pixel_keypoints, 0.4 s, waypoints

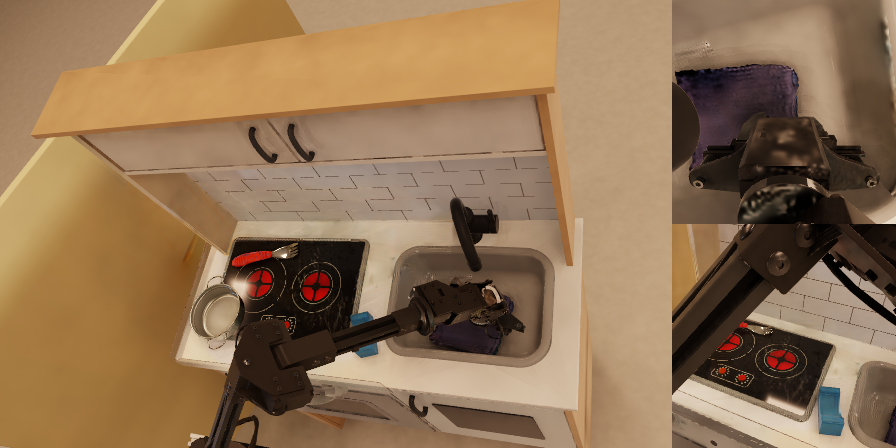R 237 148 896, 41 31 86, 84 23 -49, 27. Camera 914, -38 -46 -80

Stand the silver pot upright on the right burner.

R533588480540620483575625484
